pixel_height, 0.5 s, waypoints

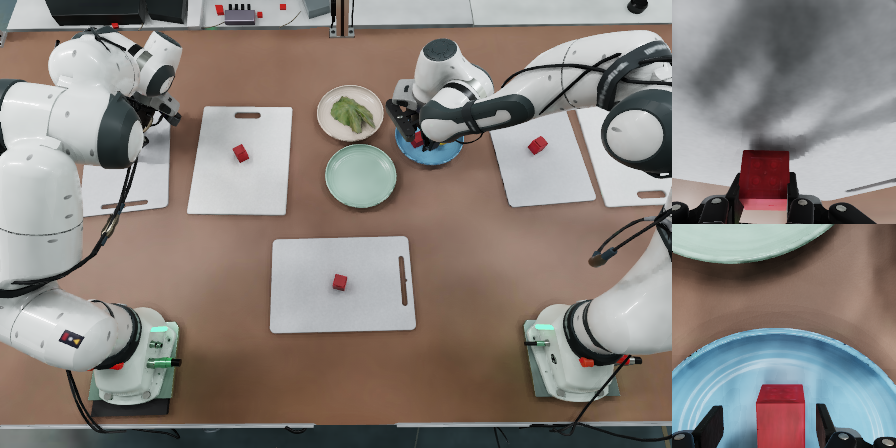R 234 1006 644, 6 100 2, -45 1 89, 67. L -625 998 610, -57 65 -50, 65 -1 -76, 32. Camera 1038, -1 93 36, 100 1 0

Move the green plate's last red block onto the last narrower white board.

R419138025504500496460 L122147044502499499536
